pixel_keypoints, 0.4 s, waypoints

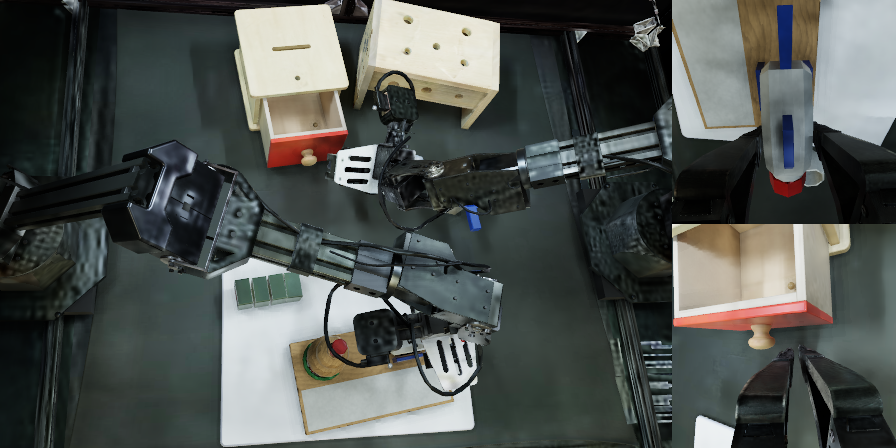R 0 -92 886, -57 -24 78, 81 0 59, 3. L 124 150 800, -15 31 94, -20 -94 28, 33. Camera 863, 17 -32 -93

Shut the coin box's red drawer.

R545390516491373516500374513 L623645501588645498595689502
